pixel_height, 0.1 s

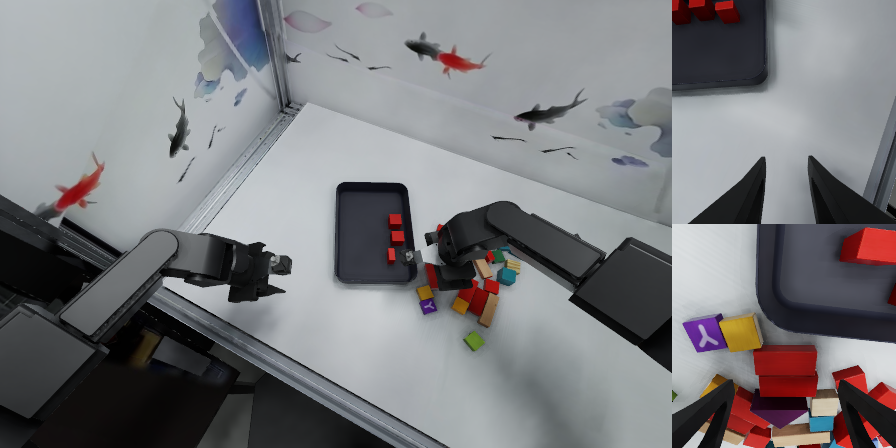R 230 629 236, 0 100 1, -10 -1 100, 80. L -110 572 188, 57 82 6, -4 9 -99, 32. Base. Camera 682, 0 87 49, 100 0 0

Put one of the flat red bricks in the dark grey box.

R439269053500500500501 L280282111500500500501 B500500500
